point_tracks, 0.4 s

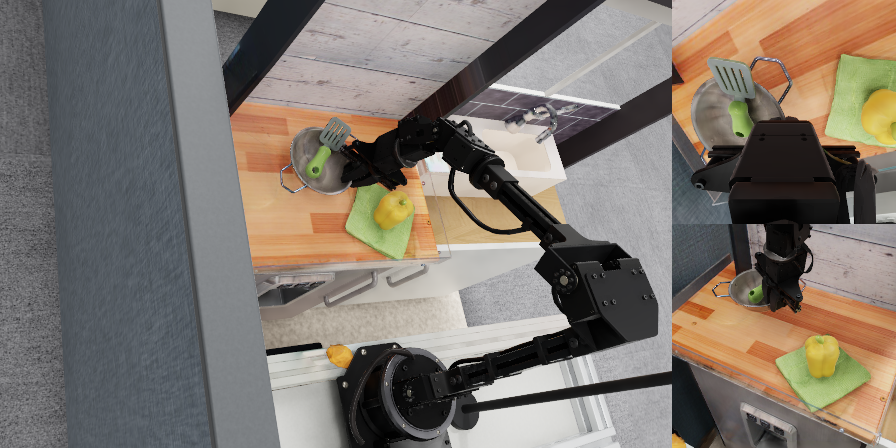R 22 -66 830, -67 23 71, 71 47 52, 7. Camera 700, 51 -34 -79
0: (419.4, 147.4, 0.745)
1: (345.2, 170.5, 0.823)
2: (358.9, 180.4, 0.837)

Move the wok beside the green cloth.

0: (445.6, 133.9, 0.780)
1: (374.5, 157.7, 0.861)
2: (383.7, 166.4, 0.870)
